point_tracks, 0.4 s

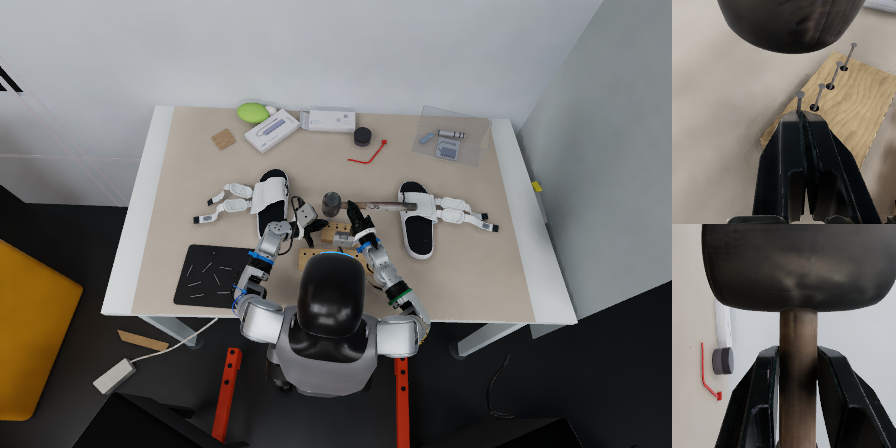R 39 -52 1058, -43 -85 31, 8 -38 -92, 20. L -33 -2 1123, 81 -17 56, 45 78 -43, 1. Camera 1037, 2 -48 -88
0: (369.1, 241.9, 1.020)
1: (348.9, 208.6, 1.076)
2: (350.5, 202.6, 1.040)
10: (290.1, 230.4, 1.056)
11: (326.6, 226.0, 1.118)
12: (323.6, 220.6, 1.127)

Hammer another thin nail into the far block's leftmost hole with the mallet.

0: (369.1, 241.9, 1.022)
1: (349.3, 207.6, 1.071)
2: (350.0, 204.5, 1.053)
10: (290.5, 230.5, 1.059)
11: (326.9, 226.0, 1.121)
12: (324.0, 220.9, 1.130)
